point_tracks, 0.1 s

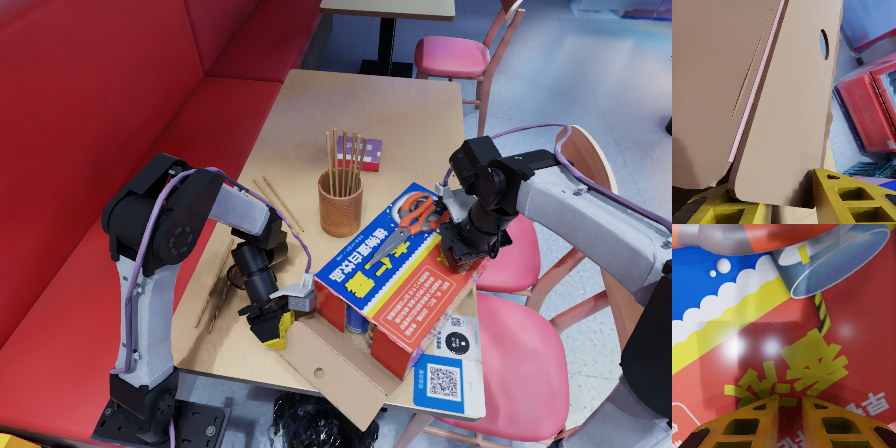R 218 57 704, -6 48 87, 95 -23 19, 12. L -98 217 731, 38 93 0, -32 13 -94, 21. Camera 725, 0 -65 -76
0: (484.2, 223.1, 0.599)
1: (450.1, 257.9, 0.701)
2: (466.0, 253.5, 0.707)
10: (258.8, 281.1, 0.732)
11: (278.1, 345.6, 0.712)
12: (287.9, 336.6, 0.750)

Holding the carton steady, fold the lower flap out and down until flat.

0: (479.0, 228.0, 0.614)
1: (446.5, 262.8, 0.714)
2: (462.0, 258.5, 0.720)
10: (247.1, 280.1, 0.725)
11: (267.3, 344.7, 0.710)
12: (278.6, 334.1, 0.750)
